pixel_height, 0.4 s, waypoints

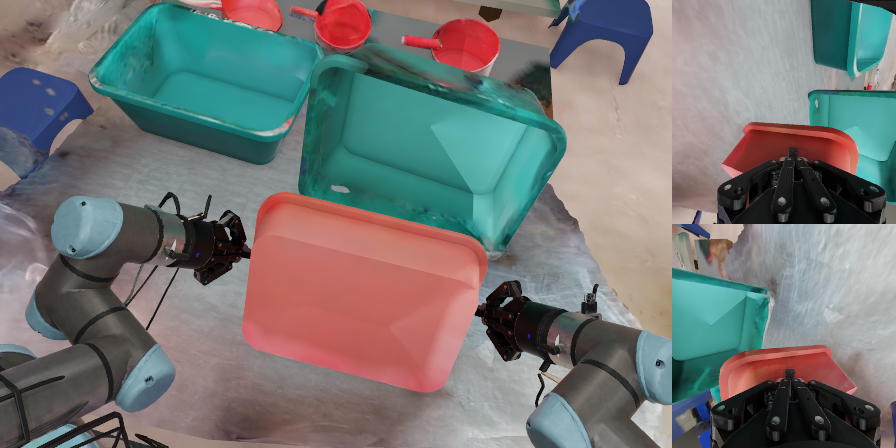R 309 761 335, -36 76 54, 7 60 -80, 0. L -86 758 426, 57 75 34, 42 -61 67, 0. Camera 956, 7 84 54, 100 -9 0

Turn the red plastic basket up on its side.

R478314195498500501499 L246256200497500500500
